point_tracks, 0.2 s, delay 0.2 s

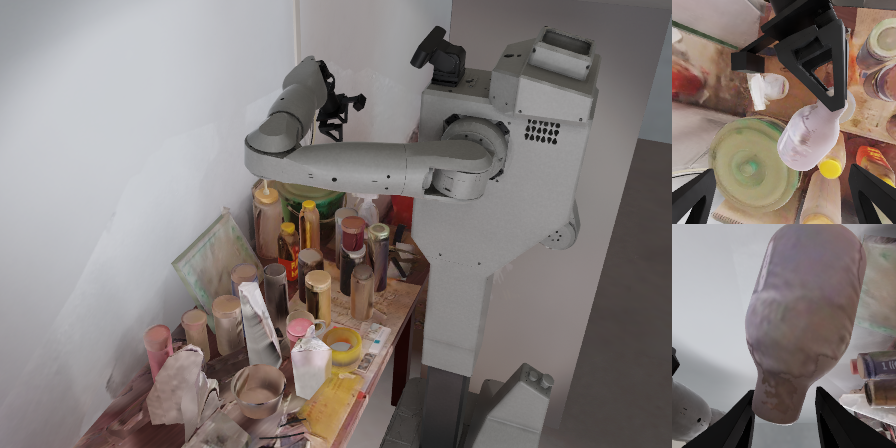R 54 -157 2020, -98 3 -21, -6 90 43, 37. L 16 -274 1983, 36 64 68, -20 76 -62, 83. Camera 1373, 0 -83 -56
0: (393.1, 170.8, 2.045)
1: (355.0, 162.3, 2.008)
2: (353.6, 180.3, 2.033)
10: (326.3, 98.4, 1.902)
11: (337.9, 142.1, 1.951)
12: (344.9, 118.3, 2.015)

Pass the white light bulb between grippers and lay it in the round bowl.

0: (387.0, 168.8, 2.039)
1: (349.1, 162.1, 2.002)
2: (347.9, 174.4, 2.017)
10: (325.8, 105.4, 1.905)
11: (329.8, 149.6, 1.960)
12: (346.1, 126.5, 2.013)
